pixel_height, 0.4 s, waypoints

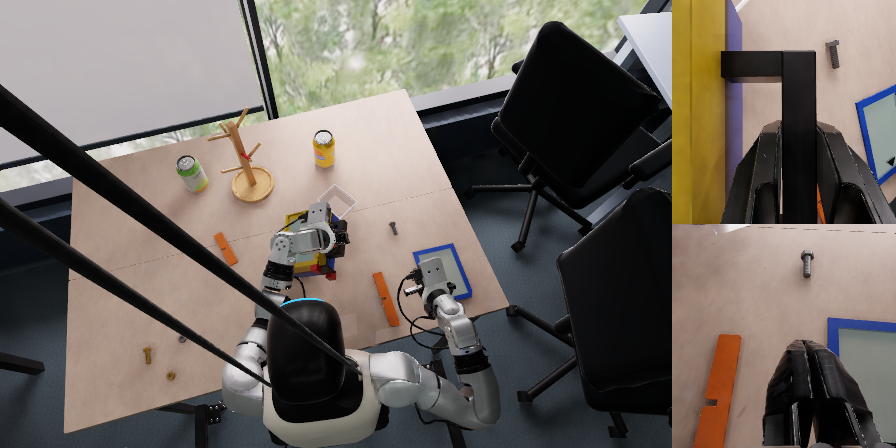R 176 939 353, -27 54 80, 95 1 32, 0. L -4 919 441, 47 76 45, 86 -50 -7, 16. Camera 1041, -2 89 46, 100 2 0

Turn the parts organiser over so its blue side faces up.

R417272101500500500500 L320221173499487441484
